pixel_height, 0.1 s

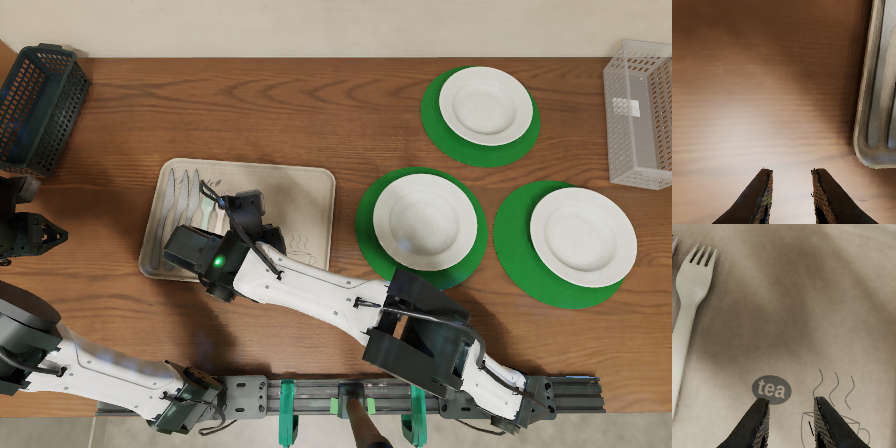R -127 695 218, 7 82 58, 98 -17 13, 23. L -490 663 204, 25 93 27, 97 -26 1, 22. Camera 785, 1 95 33, 100 -1 0

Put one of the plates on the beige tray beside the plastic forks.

R303249103510477469505 L056237122500500500499
